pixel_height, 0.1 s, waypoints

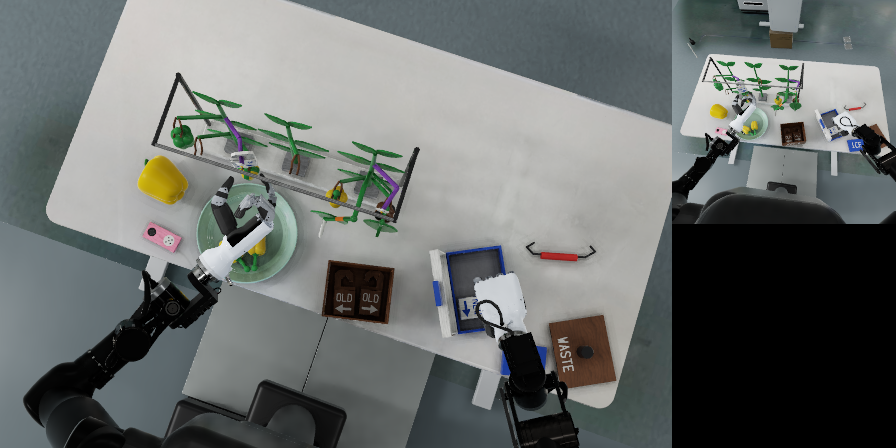R 284 1516 43, -24 97 -2, -14 -1 99, 49, tips -27 110 188, -31 180 207, -38 125 157, -59 130 148, -79 136 140. L -157 1323 254, -9 -2 100, 100 -1 9, 45, tips 9 109 197, 11 187 203, 23 127 151, 45 133 146, 66 138 140. Camera 1560, 0 99 13, 100 0 0

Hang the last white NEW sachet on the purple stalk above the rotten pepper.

R480307022498501500506t500501499i500499500 L246180236500500500507t500500500i500500500
